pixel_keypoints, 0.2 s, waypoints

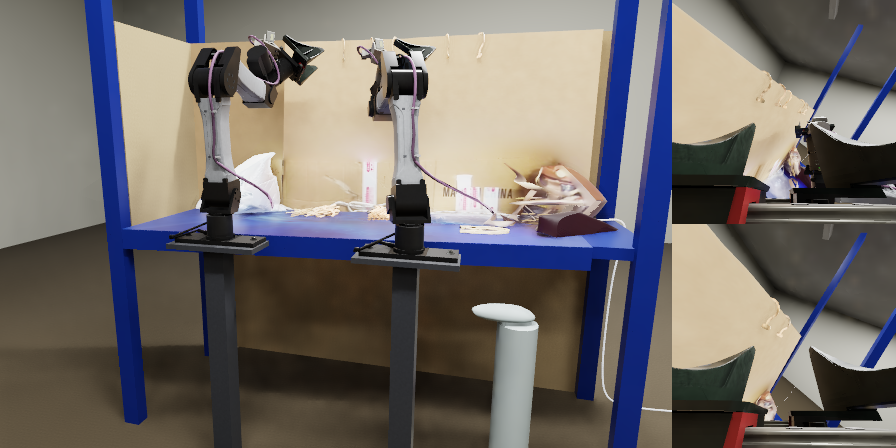R 260 -482 1392, 59 -73 35, 13 -34 -93, 87. L -63 -499 1441, 65 -66 37, 25 -27 -93, 87. Camera 268, 0 -98 -19

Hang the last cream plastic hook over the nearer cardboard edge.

R567290487582271490594231483 L452287500483237497476270503
